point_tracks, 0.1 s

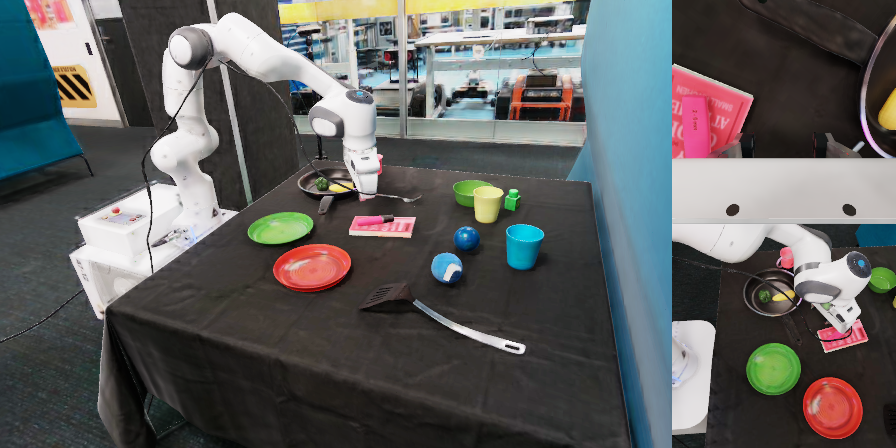R 66 -98 1180, 4 76 65, -23 -62 75, 50. Camera 558, -9 -88 -47
0: (359.0, 153.1, 1.102)
1: (362.5, 196.8, 1.154)
2: (355.8, 183.1, 1.206)

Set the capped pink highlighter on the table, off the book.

0: (364.5, 153.4, 1.080)
1: (368.7, 199.2, 1.121)
2: (362.4, 186.3, 1.179)
